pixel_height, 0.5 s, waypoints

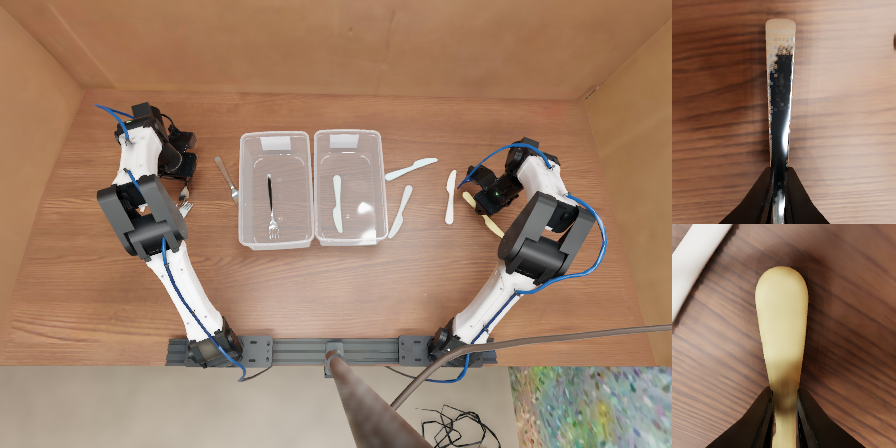R 444 875 344, -2 100 -5, 84 5 55, 15. L -376 876 430, 4 100 8, 100 -3 -9, 7. Camera 899, 4 95 32, 100 -4 0

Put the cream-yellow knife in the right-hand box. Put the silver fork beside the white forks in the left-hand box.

R485203046505502498485 L185171043503500503493
